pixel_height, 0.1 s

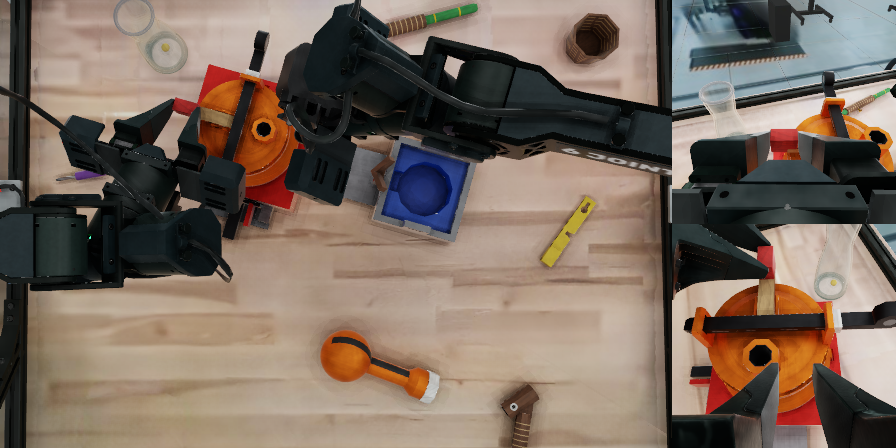R -50 669 147, -69 71 14, 27 8 96, 18. L -172 695 148, 25 50 83, 96 -2 -28, 25. Camera 865, -1 100 4, 100 1 0

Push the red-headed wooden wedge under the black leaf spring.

R292108196500500500499 L192116170499500500475
